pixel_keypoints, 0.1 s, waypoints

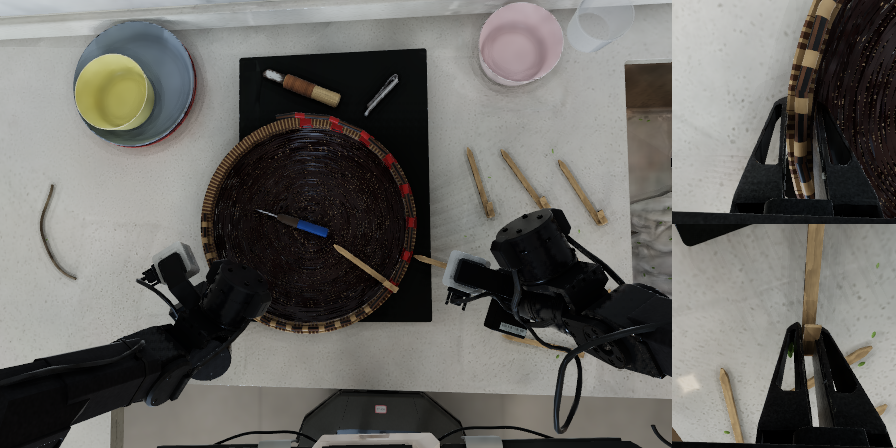R 211 77 624, -15 -3 99, 31 -95 2, 7. L -174 79 675, -16 -36 92, 86 -51 -5, 14. Camera 706, -10 -5 -99

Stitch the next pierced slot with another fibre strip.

R695605503643591503648570503 L375646500389574501378584500
